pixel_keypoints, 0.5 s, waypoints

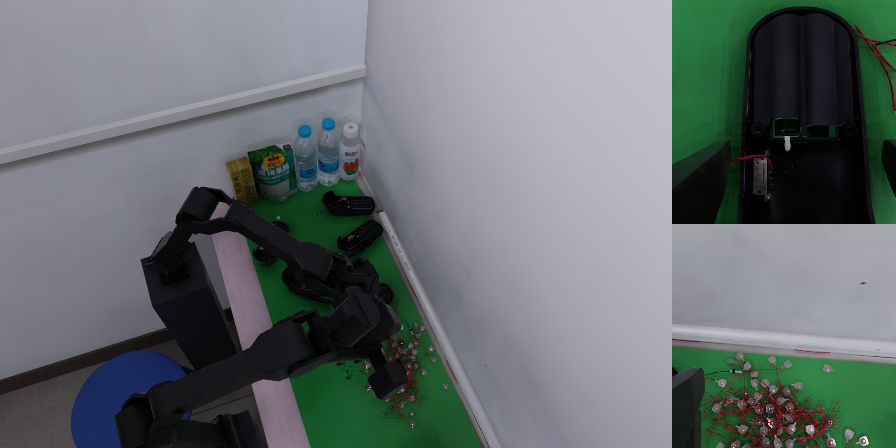R 102 203 931, 70 9 71, 41 76 -51, 86. L 63 176 1234, 46 29 84, 41 77 -49, 65. Camera 1166, 1 -55 -83

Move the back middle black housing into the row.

R511677500544633500572711500 L493591462525630465510583466
